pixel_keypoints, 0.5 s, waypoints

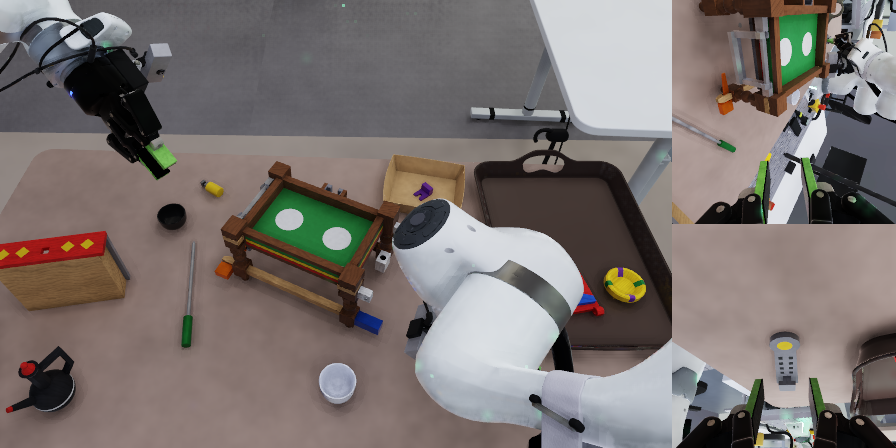R 266 218 706, 54 64 54, 30 -75 59, 46. L -252 -86 739, 62 78 8, 52 -33 -79, 32. Camera 743, 0 -63 -78

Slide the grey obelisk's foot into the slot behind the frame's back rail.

R675696539704796533707727535 L272312500331398498322423502
